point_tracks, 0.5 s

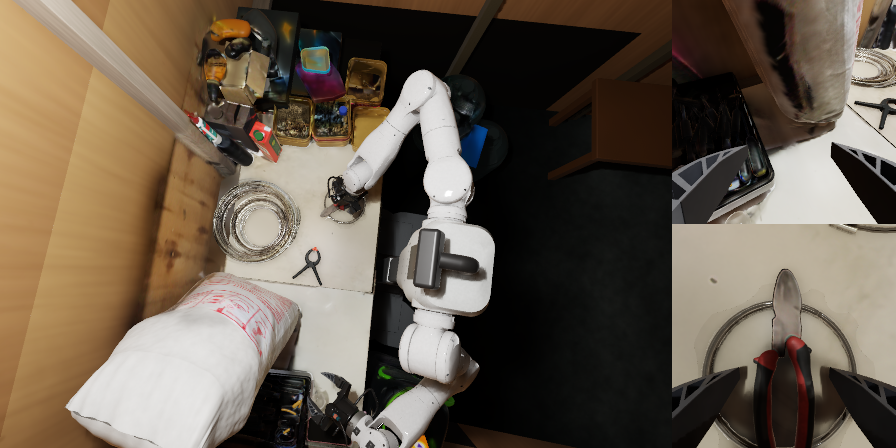R 32 -93 1348, -22 28 93, -53 -84 13, 82. L -60 519 1070, -69 -30 66, 51 -84 16, 90. Camera 1360, 0 -15 -99
0: (351.9, 189.6, 1.236)
1: (350.9, 211.5, 1.341)
2: (337.3, 190.4, 1.355)
10: (344.0, 412.2, 0.991)
11: (326.3, 371.3, 1.079)
12: (308.2, 403.1, 1.061)

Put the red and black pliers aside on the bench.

0: (352.2, 190.4, 1.245)
1: (351.2, 212.0, 1.350)
2: (337.7, 191.1, 1.363)
